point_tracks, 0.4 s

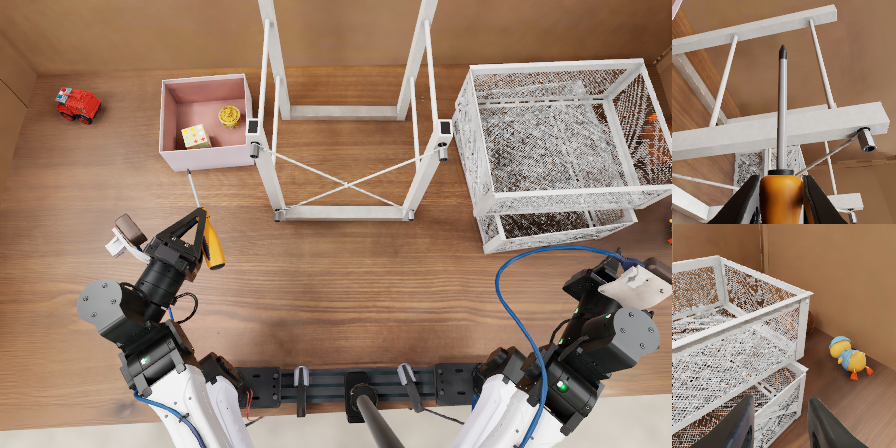R 446 58 657, 62 -65 43, 77 60 -21, 27. L -214 -9 665, 40 -85 35, 20 -30 -93, 21. Camera 893, 0 -34 -94
0: (595.2, 319.3, 0.606)
1: (609.4, 252.0, 0.662)
2: (637.3, 270.9, 0.652)
10: (157.6, 287.1, 0.623)
11: (198.1, 214.3, 0.646)
12: (200.9, 222.4, 0.684)

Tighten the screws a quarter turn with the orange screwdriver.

0: (595.1, 319.3, 0.606)
1: (609.2, 252.0, 0.663)
2: (637.3, 271.0, 0.653)
10: (170.1, 289.7, 0.592)
11: (222.6, 220.1, 0.612)
12: (225.8, 224.1, 0.631)
